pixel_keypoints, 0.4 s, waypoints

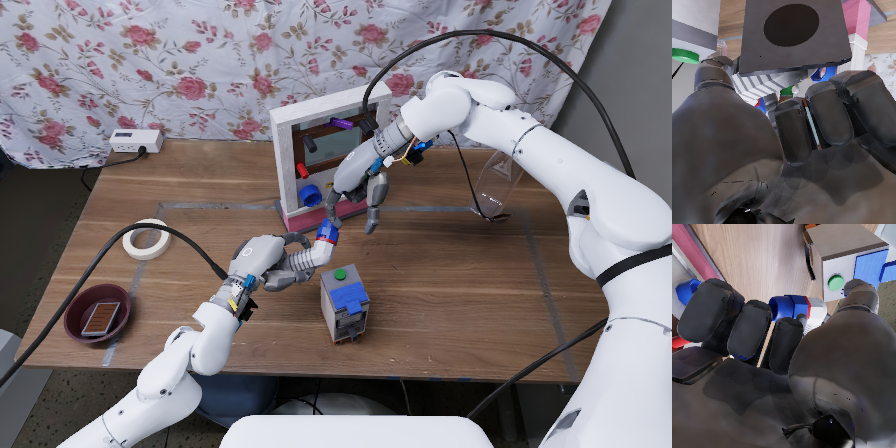R 40 1 840, 11 85 51, 85 18 -50, 52, tips -45 -137 235, -41 -201 236, -13 -144 135, 8 -147 132, 29 -154 129. L -58 74 884, 55 20 81, -20 -91 36, 38, tips -62 142 225, -62 191 226, -25 147 126, -5 153 128, 13 161 121. Camera 968, 2 -59 -81

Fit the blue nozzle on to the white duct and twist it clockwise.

R515416500504496502538506498t500500500i500501500m500500500 L415539520465548490467561501t500500500
